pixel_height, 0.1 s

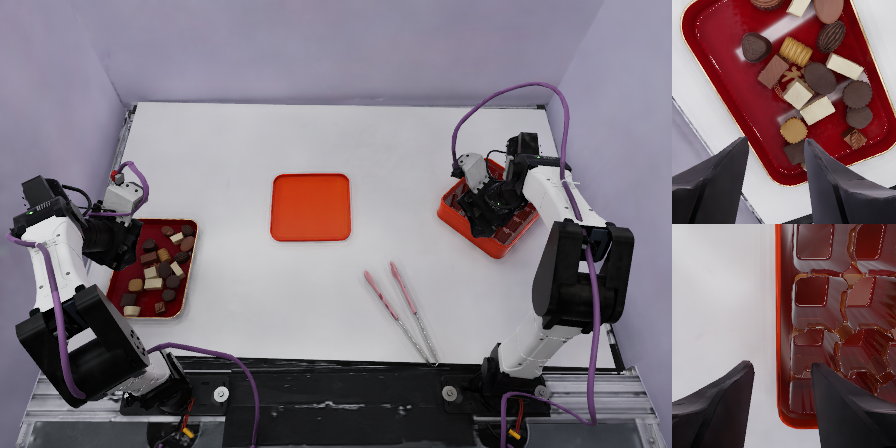R 313 875 525, -28 92 28, 70 -1 72, 41. L -422 829 436, 19 86 48, 87 8 -48, 40. Camera 951, 0 86 52, 100 0 0

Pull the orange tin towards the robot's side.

R478227061495501501499 L127274075485514507499
